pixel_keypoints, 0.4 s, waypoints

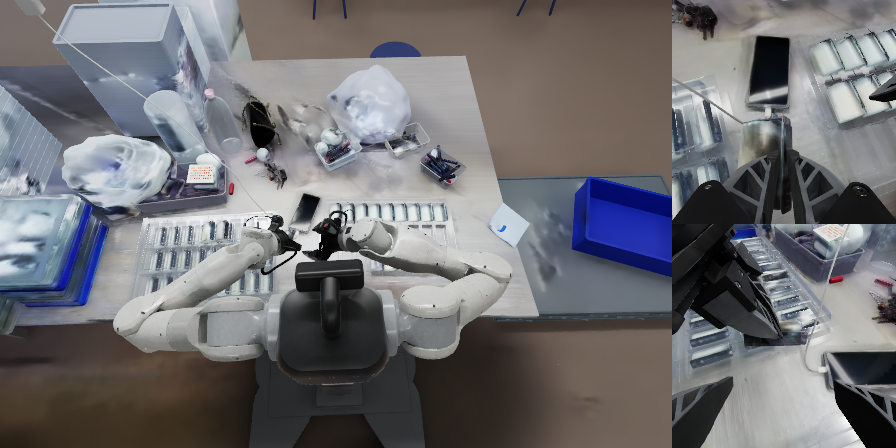R -76 56 1170, -71 8 70, 33 -84 43, 78. L -156 53 1191, 24 -4 97, 95 22 -22, 6. Camera 1232, -2 -46 -89

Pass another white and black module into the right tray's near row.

R500524506468549503479505507 L448532495465528495460526494
